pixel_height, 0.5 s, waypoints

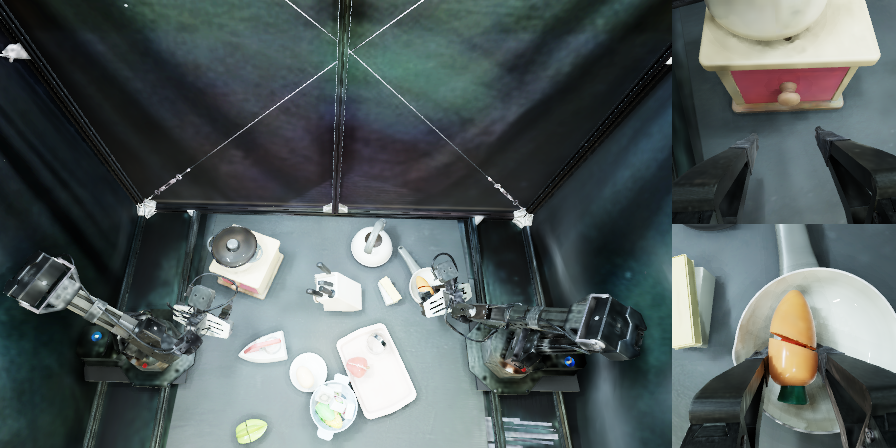R 285 1201 376, -37 77 52, 90 15 42, 31. L -282 1133 325, 28 62 74, 94 -1 -34, 45. Camera 1227, 2 90 44, 100 -2 0

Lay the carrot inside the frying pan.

R427291028501501500511 L221302095
